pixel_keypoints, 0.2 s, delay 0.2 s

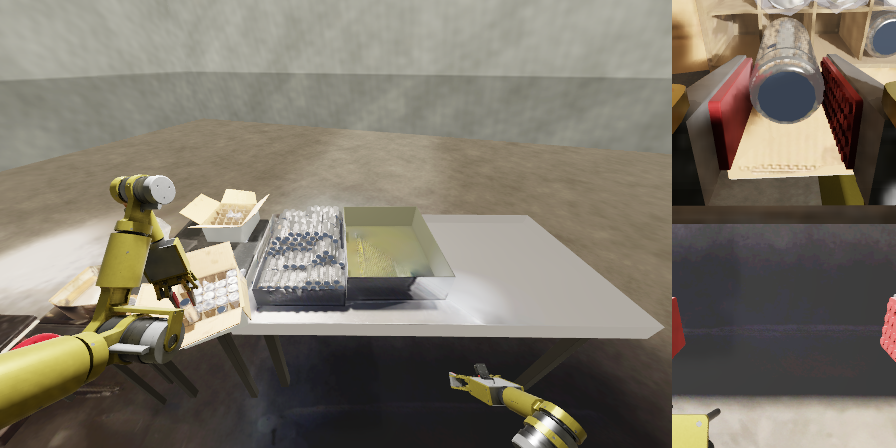R 420 497 746, 0 37 93, 100 0 -1, 83. L -443 232 674, 7 89 46, 90 -25 35, 32. Base. Camera 760, 0 -81 -58

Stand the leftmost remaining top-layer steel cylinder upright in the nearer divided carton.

R650742500612726500643727500 L337573512357618503349622520 B500500500
